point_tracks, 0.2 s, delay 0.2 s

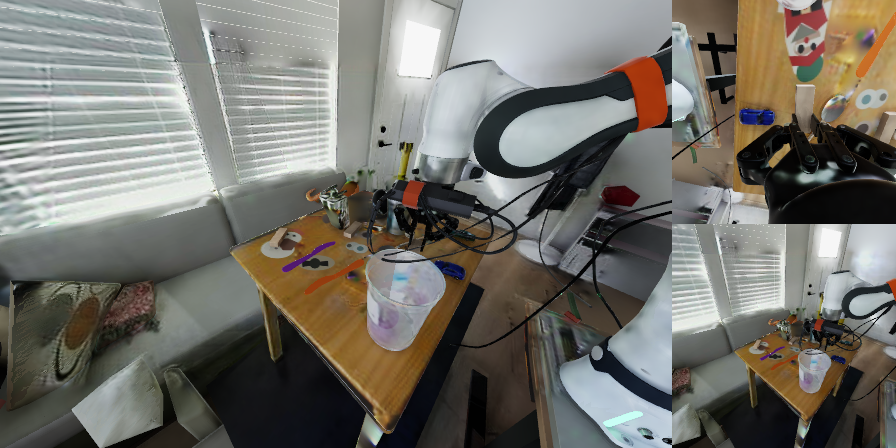R 194 48 508, -2 84 55, -85 -30 43, 25. Camera 371, 1 -84 -54
0: (429.5, 198.8, 0.443)
1: (426.3, 247.1, 0.499)
2: (407.3, 240.8, 0.518)

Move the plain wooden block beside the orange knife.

0: (402.4, 198.3, 0.451)
1: (397.1, 245.1, 0.509)
2: (390.1, 241.4, 0.521)
